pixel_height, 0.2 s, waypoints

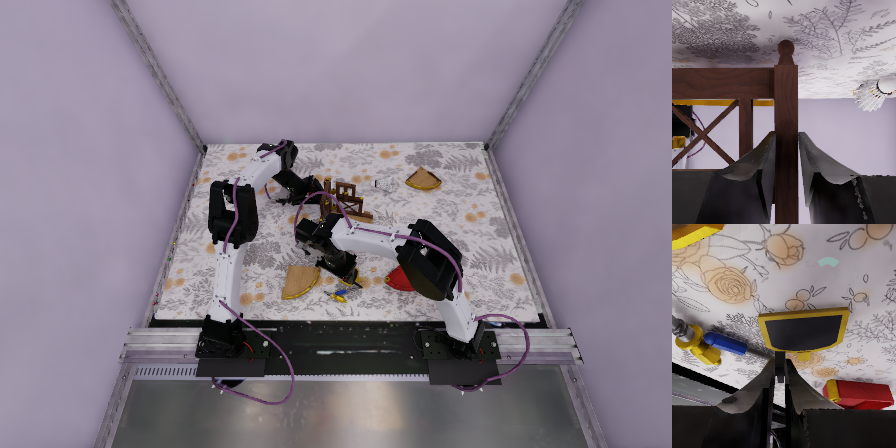R 23 828 303, 8 100 -2, 56 -2 83, 8. L -50 778 550, 62 77 -14, 22 1 98, 18. Camera 858, -2 86 51, 100 2 0

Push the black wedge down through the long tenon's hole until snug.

R359274058521504509492 L325201080500500500482
